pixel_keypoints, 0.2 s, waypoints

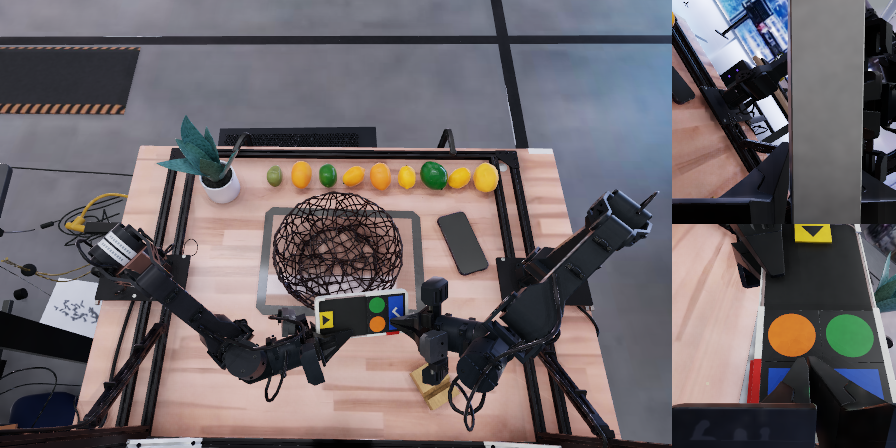R 112 180 759, -82 -5 57, -4 -99 -15, 0. L 18 203 770, 94 -31 12, 17 13 -98, 13. Camera 1038, 0 -41 -91

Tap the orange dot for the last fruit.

R612673495549660495548645495 L448696500510666509509660493
